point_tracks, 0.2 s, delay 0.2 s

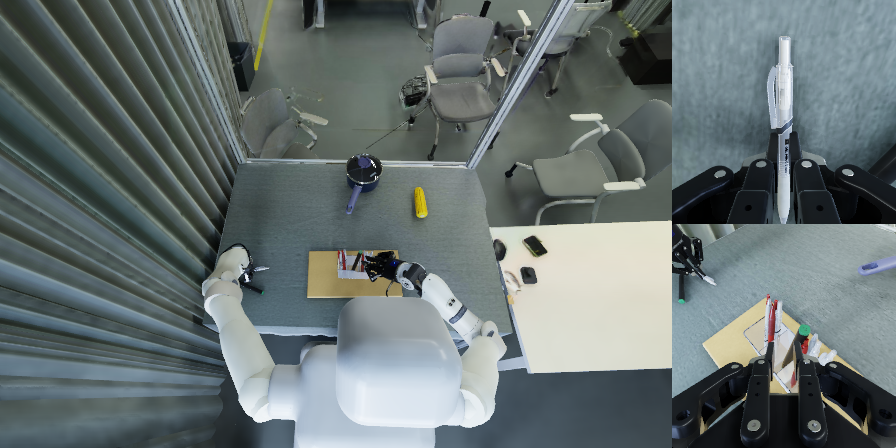R 110 133 1140, -62 -13 77, 67 -61 43, 22. L -350 191 1313, 0 35 94, 17 92 -34, 10. Camera 1259, -2 -47 -88
0: (391.9, 269.2, 1.047)
1: (362.9, 265.0, 1.130)
2: (370.2, 257.2, 1.149)
10: (243.6, 263.4, 1.201)
11: (251.9, 273.6, 1.308)
12: (251.3, 266.6, 1.318)

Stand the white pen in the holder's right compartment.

0: (389.0, 267.9, 1.025)
1: (357.2, 265.3, 1.100)
2: (367.5, 255.1, 1.128)
10: (240.8, 261.9, 1.159)
11: (252.0, 270.4, 1.270)
12: (251.4, 265.5, 1.276)
